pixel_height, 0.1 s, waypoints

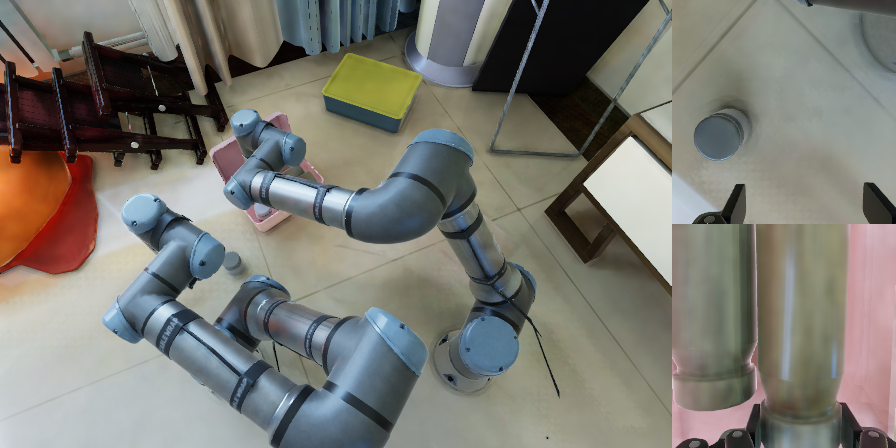R -197 1019 622, 10 99 -14, 60 -17 -78, 53. L -357 913 349, 0 100 0, -39 0 -92, 80. Camera 1075, -1 88 47, 100 1 0

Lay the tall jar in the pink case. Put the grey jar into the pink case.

R277204039500500500508 L198272161500498500499
